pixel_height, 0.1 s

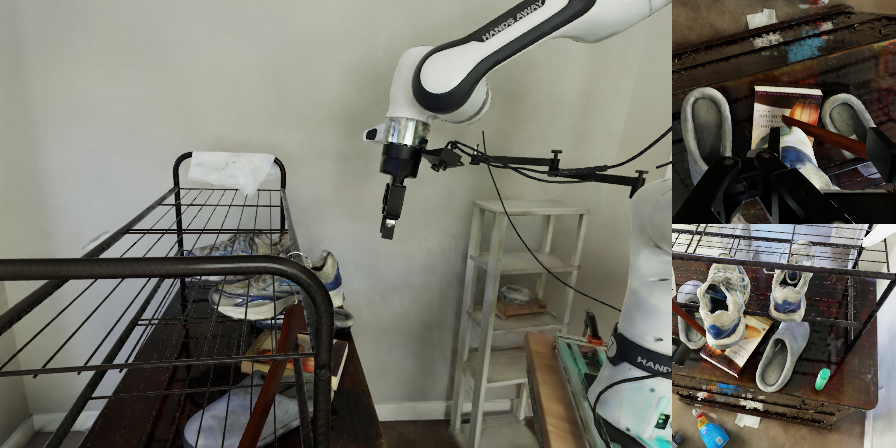R 110 211 706, -12 98 -14, -8 -15 -99, 66. Camera 512, 1 27 96, 100 -5 0

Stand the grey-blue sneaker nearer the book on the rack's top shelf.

R366234296495477518492
